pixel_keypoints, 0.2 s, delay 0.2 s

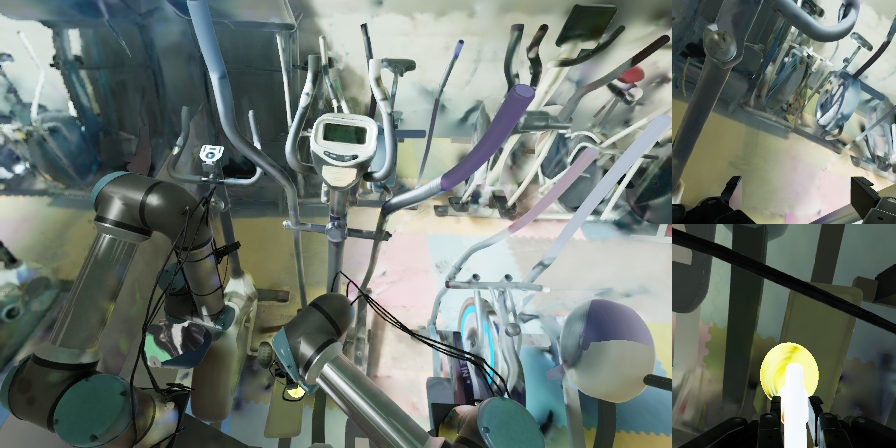R -178 637 1340, -1 64 77, -99 13 -12, 25. L -404 88 1211, 26 -23 94, 89 -33 -33, 88. Camera 1912, 2 -64 -77

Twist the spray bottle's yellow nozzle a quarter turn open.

R479695468482707471478711470 L375550500
